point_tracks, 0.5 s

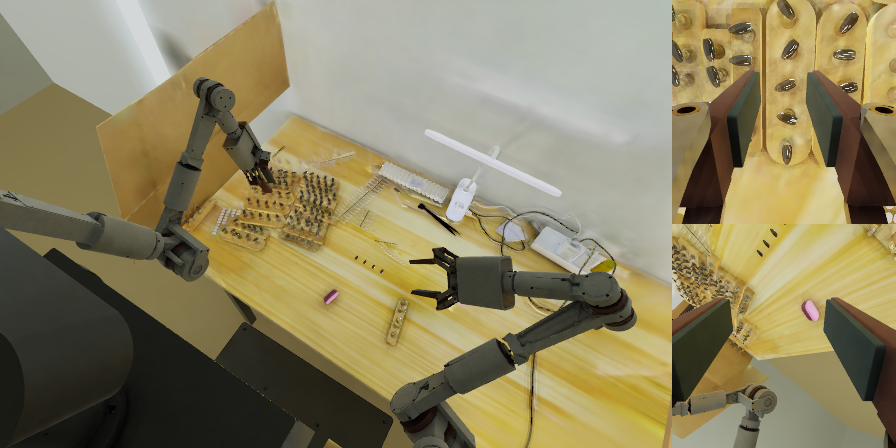R 166 109 741, -61 6 79, 6 100 -4, 54. L -189 -111 1007, 27 54 80, -18 84 -51, 28. Camera 853, 0 -53 -85
0: (469.3, 280.3, 0.646)
1: (415.6, 258.7, 0.743)
2: (418.0, 295.0, 0.740)
10: (248.5, 154.3, 0.911)
11: (265.9, 190.9, 0.995)
12: (270.6, 177.4, 1.019)

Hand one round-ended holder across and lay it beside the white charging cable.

0: (469.4, 280.3, 0.646)
1: (415.6, 258.3, 0.743)
2: (418.0, 295.4, 0.740)
10: (249.4, 156.8, 0.918)
11: (266.6, 193.1, 1.001)
12: (271.4, 179.5, 1.026)
